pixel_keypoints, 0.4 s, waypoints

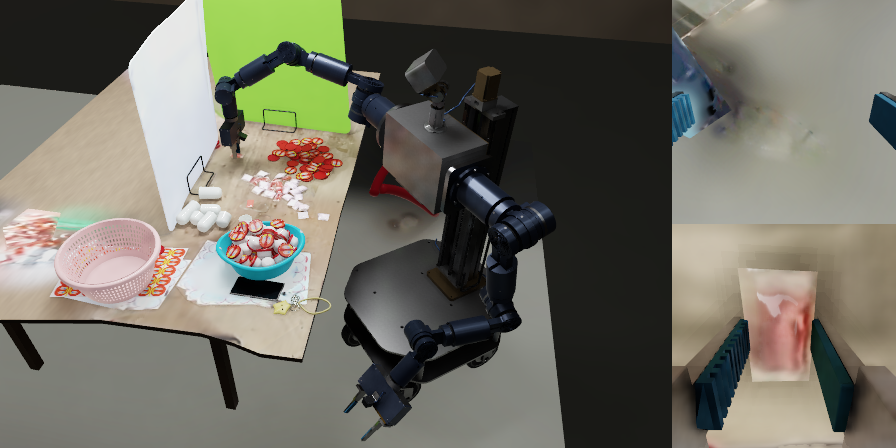R -408 -289 2223, 1 76 65, -20 64 -74, 31. L 60 576 1570, -63 75 18, -49 -57 66, 92. Base. Head -52 41. Camera 1266, 0 -76 -66

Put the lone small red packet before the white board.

R398360502403393500400401505 L547753500512775498530818502 B500500500 E500500
